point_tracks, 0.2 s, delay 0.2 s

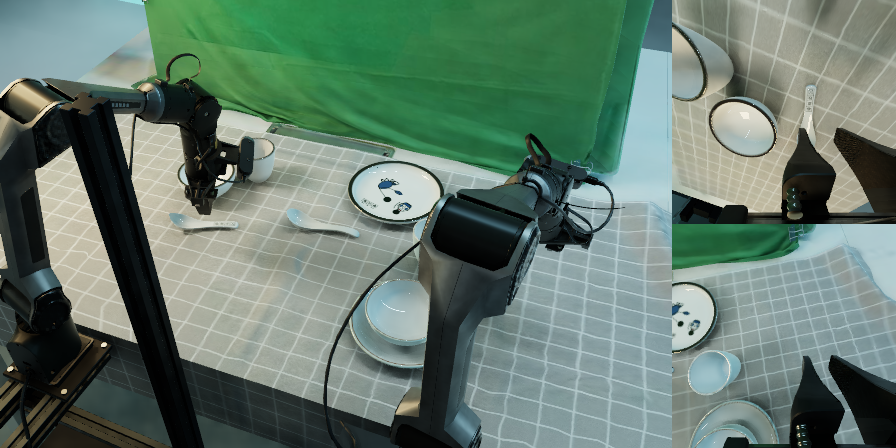R 323 23 1024, 28 32 90, 86 34 -39, 27. L -235 -45 1183, -7 65 76, 0 76 -65, 39. Camera 838, 0 -74 -67
0: (542.2, 212.4, 0.916)
1: (527.0, 233.1, 1.034)
2: (556.5, 243.8, 1.015)
10: (200.8, 151.1, 1.091)
11: (204.3, 211.6, 1.163)
12: (208.6, 187.6, 1.202)

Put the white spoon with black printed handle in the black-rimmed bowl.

0: (542.3, 212.4, 0.916)
1: (526.9, 233.1, 1.034)
2: (556.7, 243.9, 1.015)
10: (211.3, 158.3, 1.120)
11: (209.3, 218.6, 1.186)
12: (213.0, 196.3, 1.226)
